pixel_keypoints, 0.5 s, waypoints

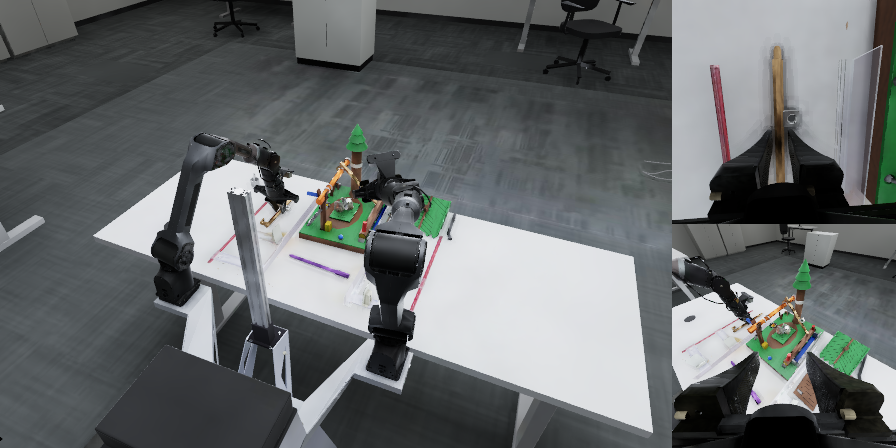R 101 -95 1156, -26 -9 96, 95 -20 24, 60. L -193 -55 1528, 8 65 75, 92 25 -31, 19. Camera 926, -1 -78 -62

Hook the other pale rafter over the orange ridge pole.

R556447500523450499553441501 L438441501446480502441478498
